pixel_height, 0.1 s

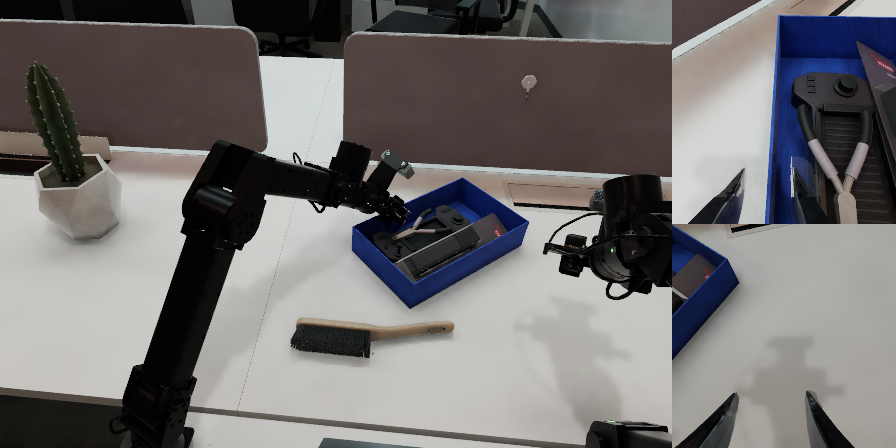R 398 530 508, 22 78 59, 94 0 -35, 49. L 128 632 786, 68 59 45, 56 -1 -83, 33. Camera 698, 0 65 76, 100 0 0

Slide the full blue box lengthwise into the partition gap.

R595269169500500500501 L396210060499500501501
